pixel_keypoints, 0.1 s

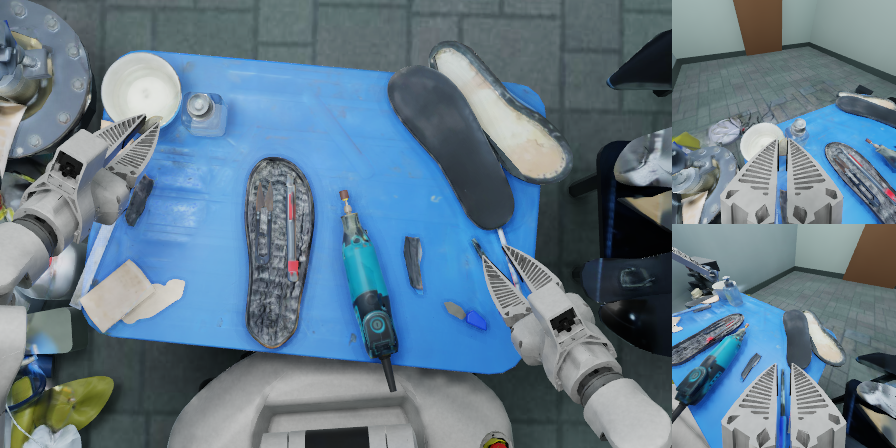R 220 49 1366, -36 -57 74, 86 -51 2, 22. L -250 -125 1336, 38 -57 73, 87 50 -6, 14. Camera 1467, -1 -7 -100

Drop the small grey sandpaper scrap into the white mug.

R708640500651566500675544500 L254352500310300506290285506
